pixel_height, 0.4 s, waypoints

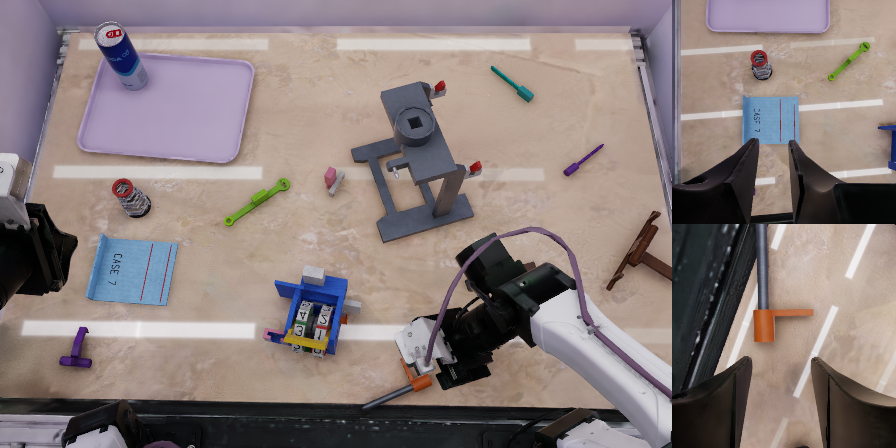R 129 855 124, -60 75 -28, -37 4 93, 48. L -341 622 234, 7 57 82, 100 0 -8, 23. Camera 907, -2 93 37, 100 2 0

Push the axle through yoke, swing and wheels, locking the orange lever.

R439370050492500498499 L056237286500499500499
